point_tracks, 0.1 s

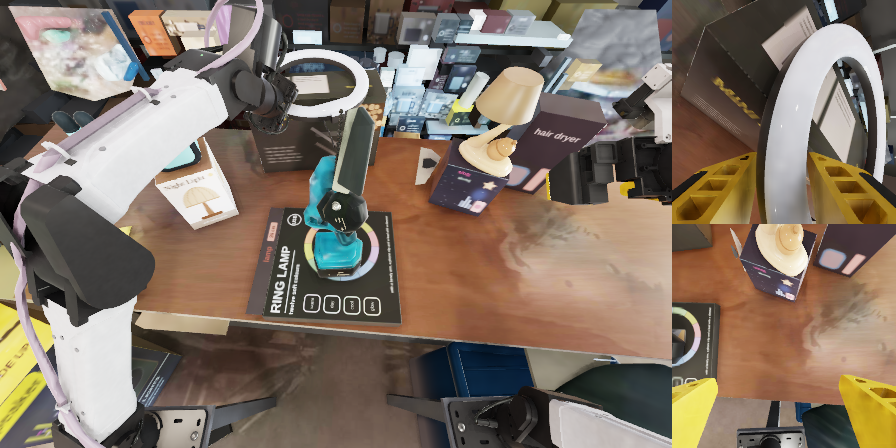R 343 -48 331, -1 8 100, 100 0 1, 94. L -121 -257 548, 6 -31 95, 51 -81 -30, 37. Camera 548, 1 -54 -84
0: (742.0, 155.7, 0.211)
1: (551.8, 188.0, 0.330)
2: (636.8, 187.8, 0.331)
10: (262.8, 98.4, 0.435)
11: (286.9, 94.9, 0.540)
12: (275.5, 119.3, 0.557)

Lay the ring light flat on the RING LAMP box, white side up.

0: (742.1, 155.7, 0.211)
1: (551.8, 187.9, 0.330)
2: (636.9, 187.7, 0.331)
10: (252.2, 82.1, 0.396)
11: (276.1, 88.3, 0.505)
12: (272.1, 98.0, 0.512)
